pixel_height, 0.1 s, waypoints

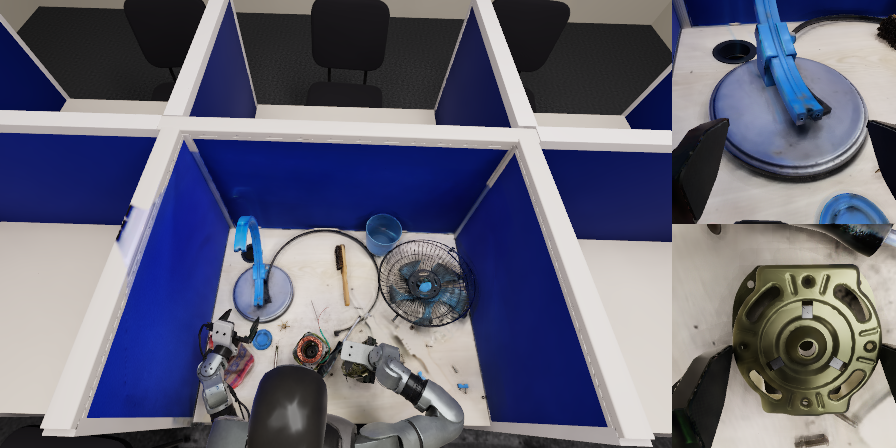R 88 1031 131, -30 95 6, 26 3 96, 81. L -251 967 243, 29 32 90, 96 -6 -28, 82. Camera 1059, 1 87 49, 100 -1 0

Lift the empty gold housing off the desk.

R359362020501499500501 L243316091
